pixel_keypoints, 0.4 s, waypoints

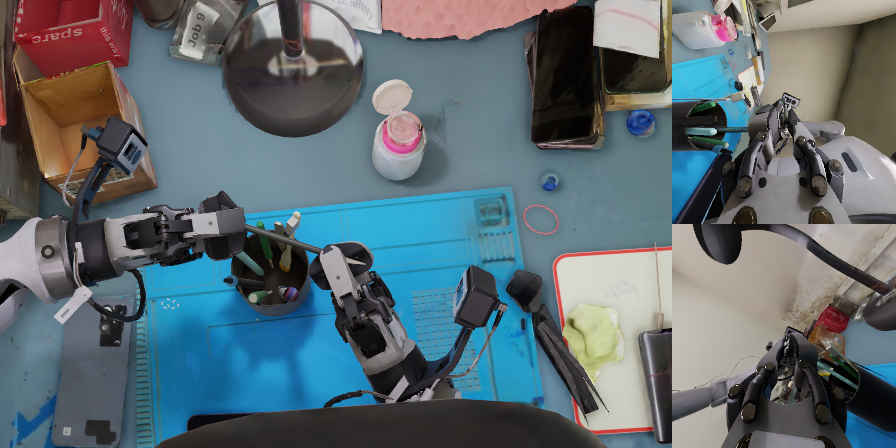R -4 28 817, -48 -86 -15, 15 -25 96, 6. L -95 -2 823, 98 -21 4, 0 -19 -98, 6. Camera 1022, 0 -23 -97

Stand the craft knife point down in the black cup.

R558709500493555491500537511 L271536499397493503399499496
